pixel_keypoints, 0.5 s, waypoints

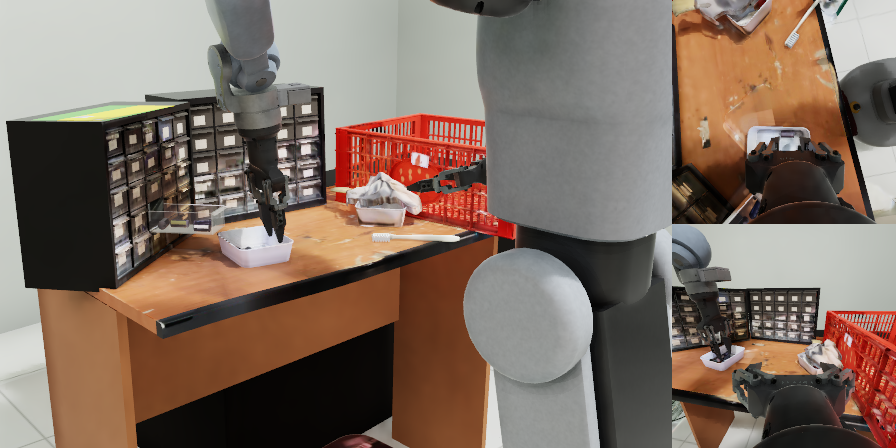R 151 -71 1311, -75 11 65, 62 -22 75, 103. L -103 16 1274, 10 93 37, 51 27 -82, 37. Camera 412, 0 -96 -28

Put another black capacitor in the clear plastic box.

R647424500566449498606430501 L429430506446536508432523505
